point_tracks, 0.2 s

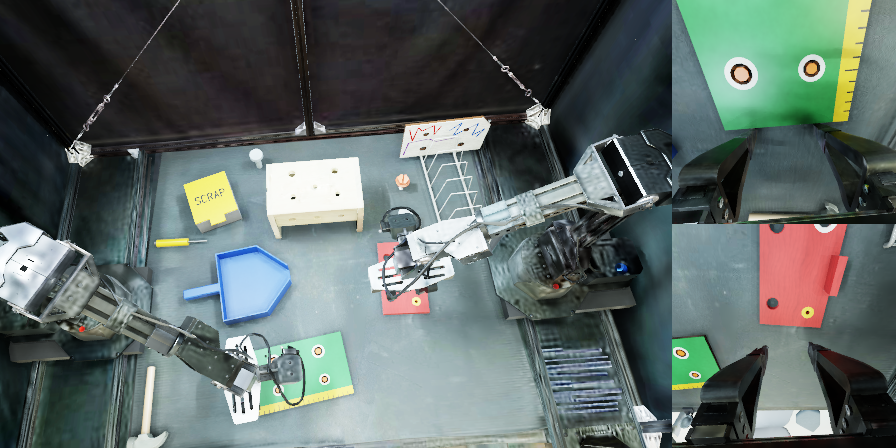R 139 136 905, 3 43 90, 99 -15 5, 40. L -183 324 923, -1 42 91, 19 89 -41, 58. Camera 983, -2 -42 -91
0: (413.6, 272.6, 0.797)
1: (391.1, 295.0, 0.904)
2: (420.5, 290.2, 0.906)
10: (234.4, 377.2, 0.814)
11: (247.7, 404.3, 0.907)
12: (243.5, 364.4, 0.939)

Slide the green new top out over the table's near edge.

0: (413.5, 272.6, 0.797)
1: (390.9, 295.1, 0.904)
2: (420.8, 290.1, 0.907)
10: (257.9, 377.0, 0.811)
11: (269.6, 404.6, 0.904)
12: (264.9, 364.0, 0.936)
